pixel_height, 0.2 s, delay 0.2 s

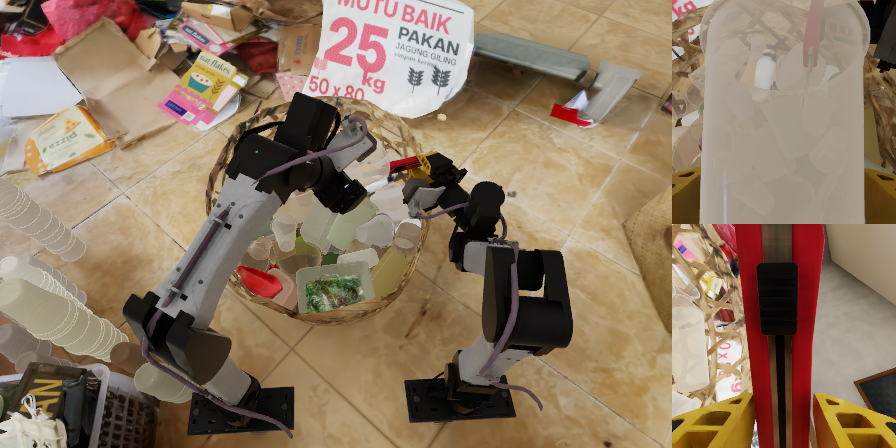R 158 661 578, -57 -8 82, 33 -94 13, 29. L -6 576 477, 38 76 52, 62 21 -75, 76. Camera 1089, -2 84 54, 100 3 0

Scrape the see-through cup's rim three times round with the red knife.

R442157486516524476497 L339174515503499502497
